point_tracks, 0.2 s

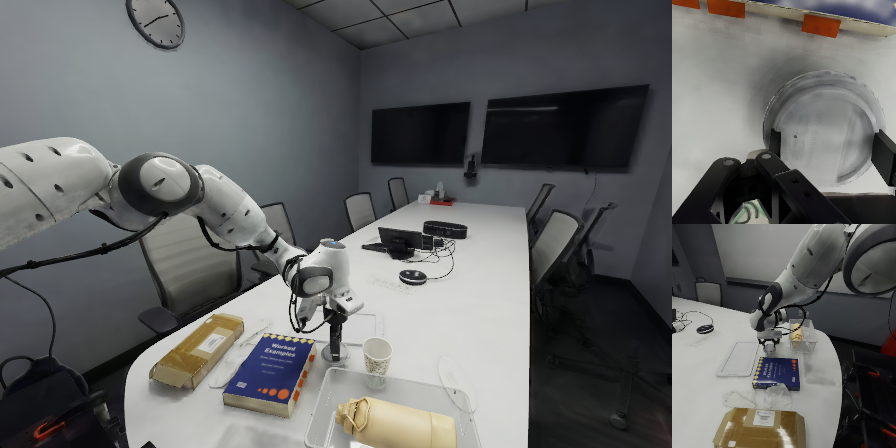R 2 385 826, 2 96 28, 6 -28 96, 66. Camera 649, -1 -96 -26
0: (335.9, 315.9, 0.792)
1: (335.8, 360.6, 0.785)
2: (337.5, 340.2, 0.867)

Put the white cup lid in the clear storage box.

0: (333.9, 314.3, 0.785)
1: (333.9, 354.6, 0.794)
2: (334.7, 343.8, 0.839)
